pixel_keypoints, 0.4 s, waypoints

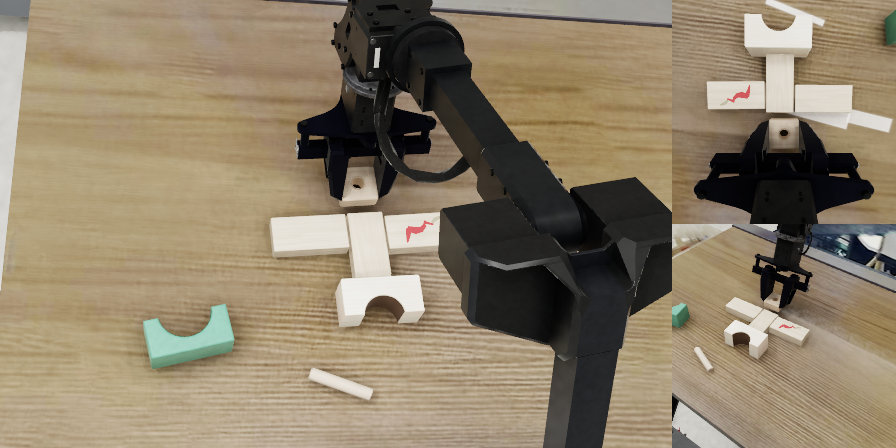R 17 -35 801, -10 68 73, -98 6 -19, 28. Camera 738, 15 -40 -90

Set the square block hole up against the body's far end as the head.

R542264516546448510499452513
